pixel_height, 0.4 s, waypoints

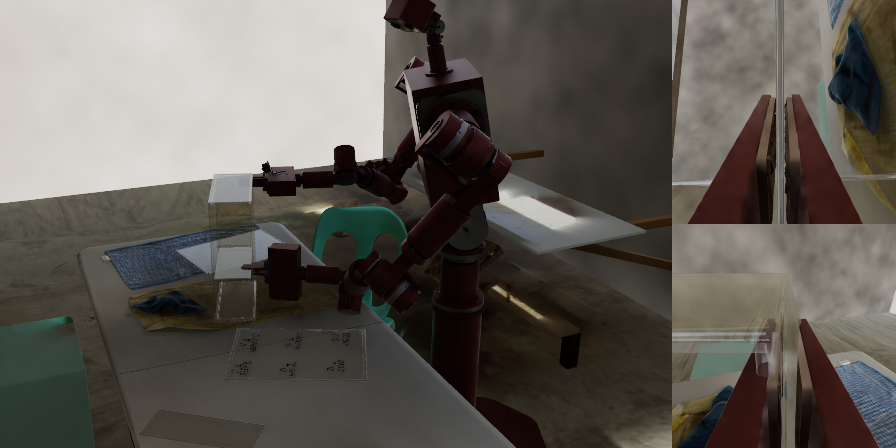R -253 647 2106, -100 1 -8, -8 0 100, 3. L -232 831 1932, -98 1 21, 1 100 -3, 2. Base. Head 22 60. Camera 951, 0 34 94, 100 0 0

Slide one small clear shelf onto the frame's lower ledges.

R243182304500500500497 L247270117501500500498 B500500500 E500500
